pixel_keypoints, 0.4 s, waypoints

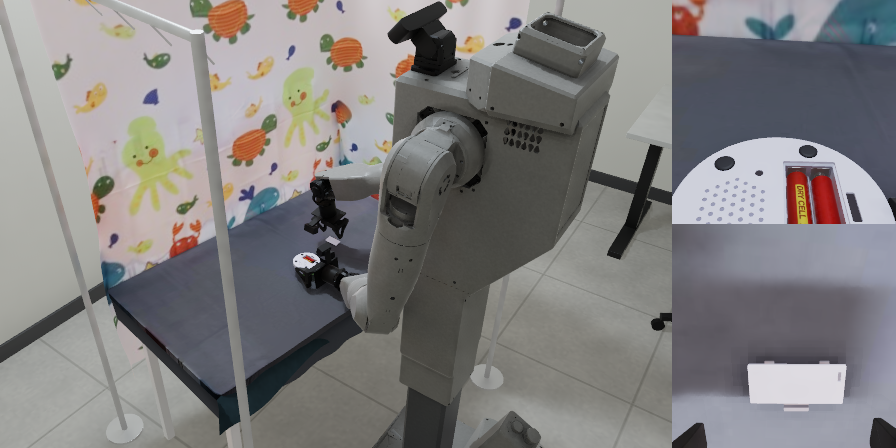R -13 28 2189, 14 74 66, -75 -36 56, 70. L -92 129 2062, -71 -30 63, 69 -43 58, 89. Base. Camera 1309, 0 -83 -56

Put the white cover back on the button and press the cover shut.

R491477504507522504488508504 L497580500483549499461570502 B500500500
